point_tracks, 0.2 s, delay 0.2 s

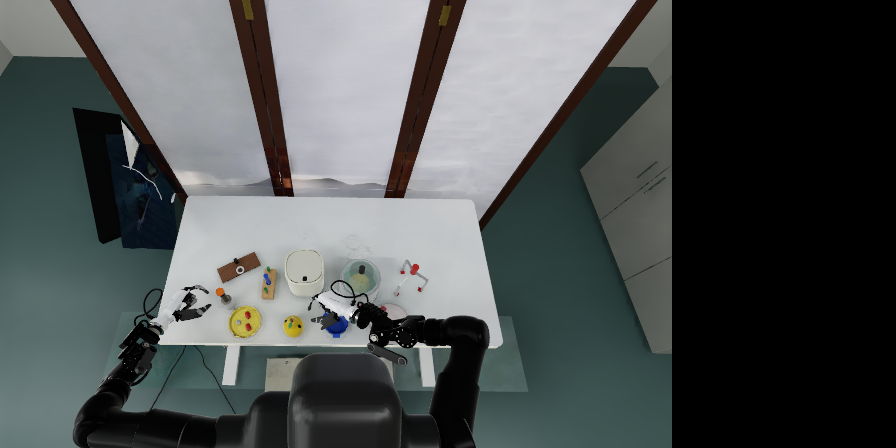R -80 285 1159, -88 45 15, -33 -82 48, 28, tips -53 126 178, -57 177 195, -58 128 143, -77 133 132, -96 140 122. L -414 241 1188, 89 -8 45, -31 -83 47, 36, tips 38 110 198, 41 180 210, 43 126 150, 64 130 145, 85 133 139. Camera 1269, 1 -49 -87
0: (344.4, 298.6, 1.141)
1: (313.0, 321.6, 1.148)
2: (308.4, 307.4, 1.170)
3: (-0.053, 0.126, 0.178)
4: (-0.057, 0.177, 0.195)
5: (-0.058, 0.128, 0.143)
6: (-0.077, 0.133, 0.132)
7: (-0.096, 0.140, 0.122)
10: (167.1, 305.1, 1.134)
11: (206.5, 290.6, 1.201)
12: (209.1, 306.6, 1.175)
13: (0.038, 0.110, 0.198)
14: (0.041, 0.180, 0.210)
15: (0.043, 0.126, 0.150)
16: (0.064, 0.130, 0.145)
17: (0.085, 0.133, 0.139)

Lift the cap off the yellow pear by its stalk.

0: (339.9, 298.8, 1.146)
1: (308.3, 321.4, 1.151)
2: (303.9, 307.6, 1.172)
10: (167.0, 305.2, 1.134)
11: (206.5, 290.8, 1.201)
12: (208.9, 306.6, 1.175)
